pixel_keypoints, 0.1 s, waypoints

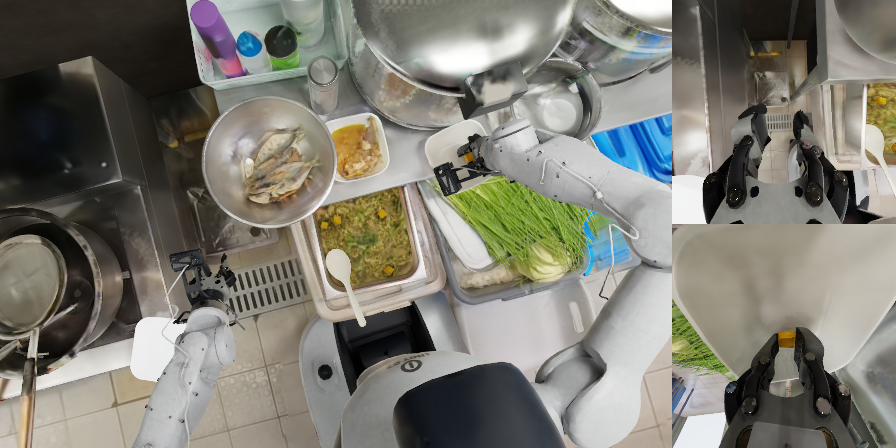R 314 -158 1208, -13 -6 99, -41 -90 -11, 21. L -276 86 1172, -11 -62 77, 97 -22 -4, 32. Camera 1222, 0 -5 -100

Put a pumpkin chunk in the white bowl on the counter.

R654395500637416501627384499 L376614500390553500370559500
